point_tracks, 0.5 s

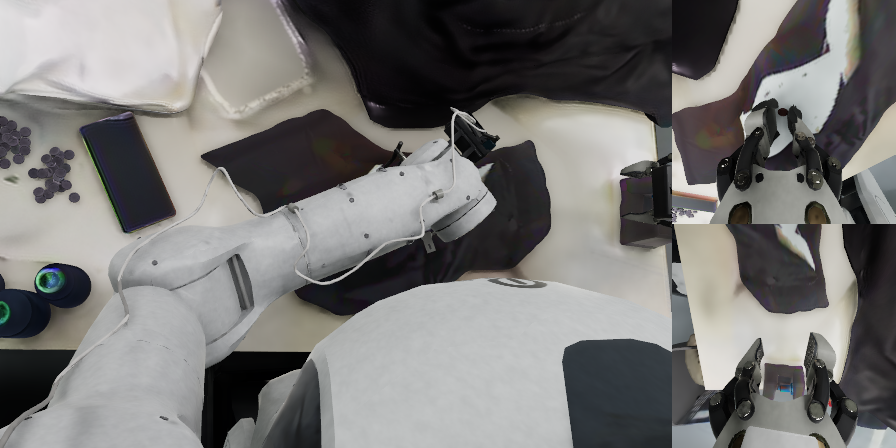R 439 -43 873, -68 6 73, 0 -100 8, 59. L 119 -52 905, -1 -6 100, 65 76 5, 12. Camera 858, 26 -17 -95
0: (719.4, 187.1, 0.786)
1: (627.8, 221.6, 0.870)
2: (625.6, 169.4, 0.876)
10: (424.5, 190.6, 0.785)
11: (418.7, 198.2, 0.906)
12: (405.5, 182.7, 0.904)

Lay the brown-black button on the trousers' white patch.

0: (719.3, 187.2, 0.786)
1: (627.7, 221.9, 0.870)
2: (625.5, 169.5, 0.876)
10: (425.3, 192.8, 0.789)
11: (417.3, 197.6, 0.910)
12: (409.2, 187.9, 0.909)
